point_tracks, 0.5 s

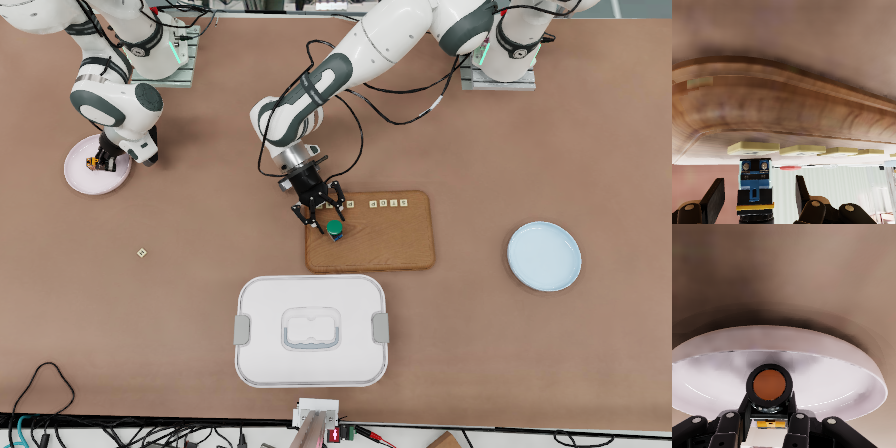R -667 -177 1168, -69 32 65, 16 94 -30, 31. L -10 3 1085, 50 85 17, 84 -52 13, 62. Camera 1082, -1 -30 -95
0: (114.6, 142.1, 1.090)
1: (100.3, 153.3, 1.176)
2: (100.2, 169.5, 1.161)
10: (308.8, 185.5, 1.065)
11: (345.2, 216.9, 1.090)
12: (318.9, 233.2, 1.080)

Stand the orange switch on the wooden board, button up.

0: (102.2, 130.3, 1.028)
1: (88.9, 148.1, 1.110)
2: (88.8, 154.7, 1.104)
10: (300.5, 165.1, 1.022)
11: (338.4, 198.4, 1.049)
12: (310.9, 215.1, 1.037)
